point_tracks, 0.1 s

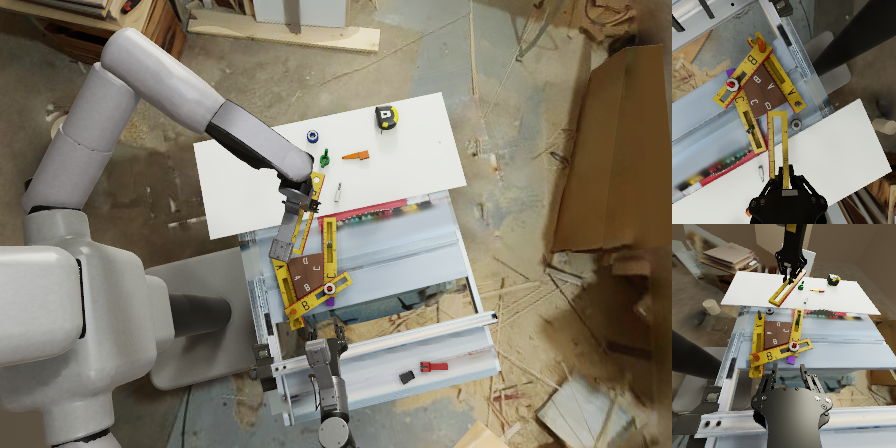R -24 242 1002, -10 -65 75, 98 -19 -4, 41. L -82 -38 1048, -3 19 98, -96 -27 2, 11. Camera 1135, 0 -19 -98
0: (330.4, 373.6, 0.912)
1: (313.0, 329.2, 1.003)
2: (338.4, 324.4, 1.001)
10: (300.2, 196.1, 0.930)
11: (296.6, 206.8, 1.048)
12: (308.5, 210.2, 1.048)

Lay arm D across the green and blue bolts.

0: (330.4, 373.5, 0.912)
1: (313.0, 329.2, 1.003)
2: (338.5, 324.3, 1.001)
10: (304.8, 210.0, 0.923)
11: (302.7, 219.0, 1.041)
12: (309.7, 223.3, 1.039)
